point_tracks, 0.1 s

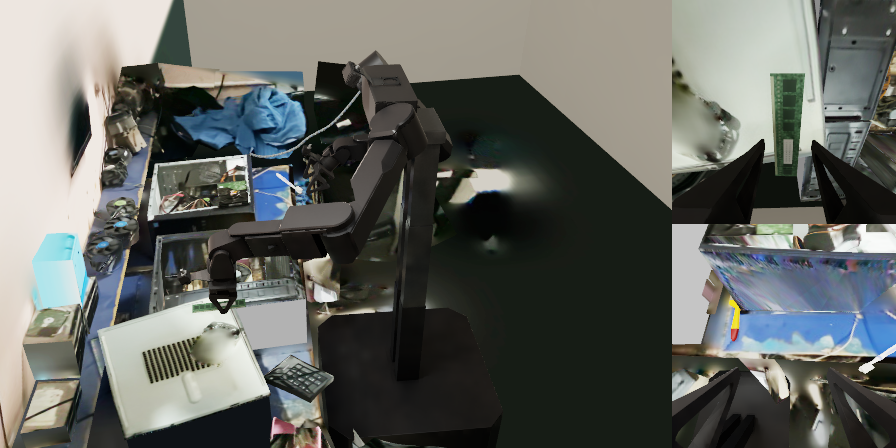R -97 -140 2258, -69 65 32, -14 -56 82, 99. L -284 196 1661, -7 81 58, -16 -59 79, 56. Base. Camera 1324, 0 -83 -56
0: (332.0, 159.4, 2.220)
1: (309.7, 192.2, 2.210)
2: (305.9, 174.6, 2.307)
10: (221.7, 265.2, 1.591)
11: (223.0, 292.0, 1.691)
12: (223.9, 312.4, 1.631)
base: (0.000, 0.000, 0.000)

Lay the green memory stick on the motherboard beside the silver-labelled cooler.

0: (332.1, 159.5, 2.220)
1: (309.8, 192.2, 2.210)
2: (306.0, 174.6, 2.307)
10: (221.7, 265.1, 1.591)
11: (222.9, 292.1, 1.691)
12: (223.7, 312.0, 1.632)
base: (0.000, 0.000, 0.001)
